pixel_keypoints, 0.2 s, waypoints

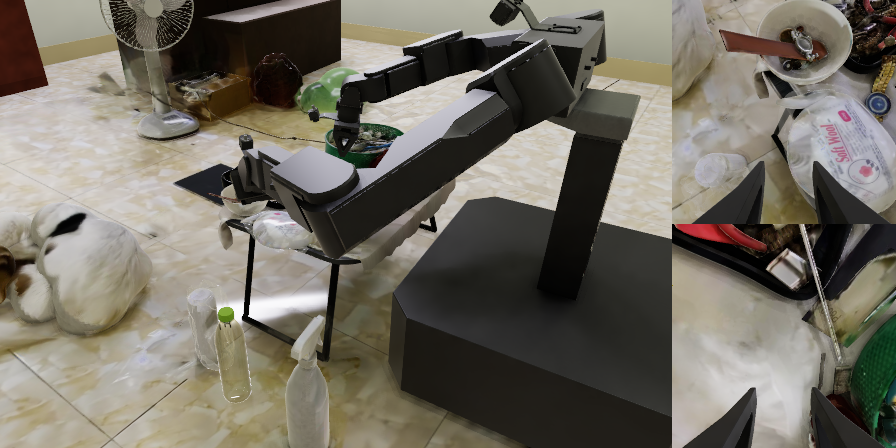R 20 -203 1430, -13 83 54, 7 -54 84, 36. L -183 -57 1156, -26 36 90, 91 -22 35, 32. Camera 675, 0 -86 -52

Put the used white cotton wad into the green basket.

R506345461499417459504402465 L424426500430458501405465499
